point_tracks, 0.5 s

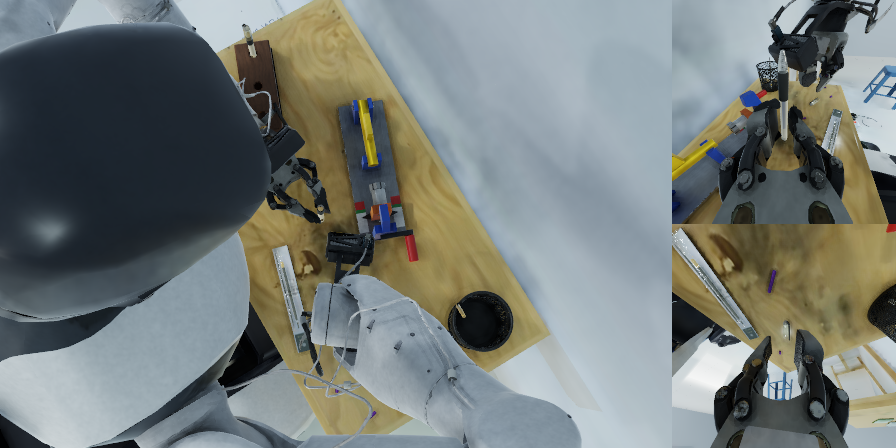R 25 146 1274, 1 11 99, 100 9 -2, 31. L -24 -16 1263, 71 69 -11, -70 70 -11, 10. Camera 1359, 0 -16 -99
0: (353.1, 320.1, 1.155)
1: (335.4, 318.4, 1.275)
2: (368.9, 321.6, 1.274)
10: (264.2, 158.9, 1.275)
11: (313.0, 220.4, 1.261)
12: (327.1, 206.3, 1.264)

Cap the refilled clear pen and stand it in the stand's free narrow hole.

0: (352.9, 344.4, 1.185)
1: (335.2, 341.0, 1.305)
2: (368.4, 343.7, 1.304)
10: (264.2, 158.9, 1.275)
11: (315.4, 218.1, 1.262)
12: (324.7, 208.8, 1.264)
